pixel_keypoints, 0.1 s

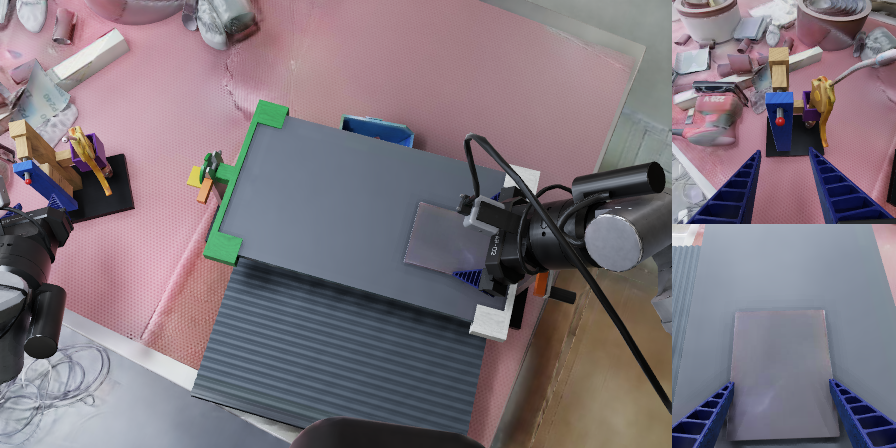R 190 30 951, -60 8 80, 28 -91 30, 92. L -446 -31 948, -22 -56 80, 96 -26 9, 50. Camera 1105, 0 -32 -95

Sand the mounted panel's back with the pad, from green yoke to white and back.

R667514505597556511608492498 L189540500226460500179478500
